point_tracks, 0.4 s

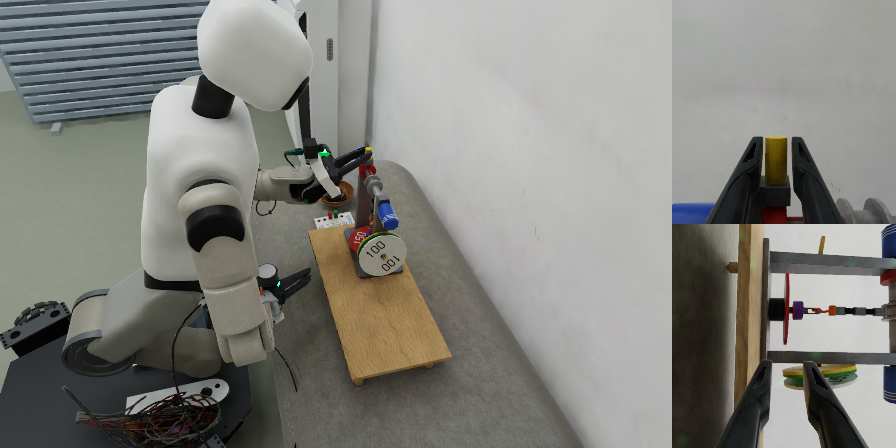R -63 111 991, 72 -46 51, -1 -74 -67, 16. L 62 -148 962, 85 -49 -20, 19 65 -74, 14. Camera 827, 0 -75 -66
0: (261.5, 307.1, 0.929)
1: (307.0, 281.4, 1.003)
2: (306.2, 270.3, 0.979)
10: (317.2, 182.1, 0.986)
11: (367.6, 157.2, 0.949)
12: (363.7, 148.5, 0.974)

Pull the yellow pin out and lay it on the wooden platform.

0: (261.4, 307.0, 0.929)
1: (306.9, 281.5, 1.003)
2: (306.1, 270.2, 0.979)
10: (317.5, 179.6, 0.982)
11: (367.3, 152.7, 0.950)
12: (364.9, 147.6, 0.964)
